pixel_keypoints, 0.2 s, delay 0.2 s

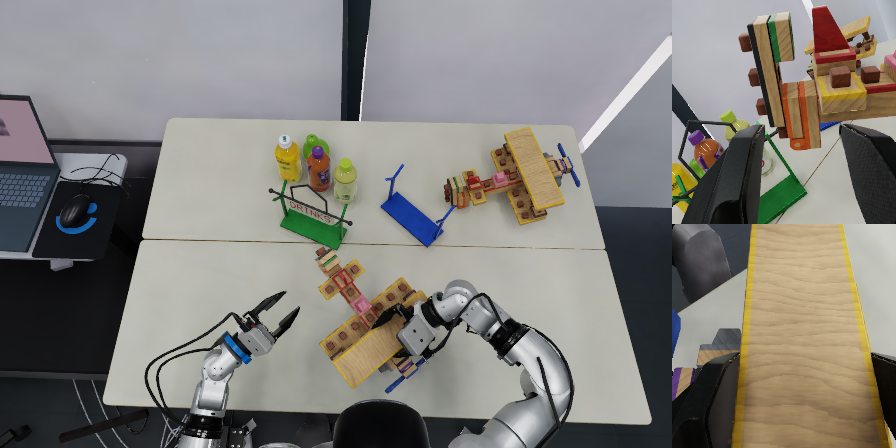R 97 225 857, -72 55 43, -60 -80 1, 63. L -89 150 844, 73 -64 22, 63 77 15, 37. Camera 1048, -2 -44 -90

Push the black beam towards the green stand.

R610635500565698486549648507 L398682511460647514442607526
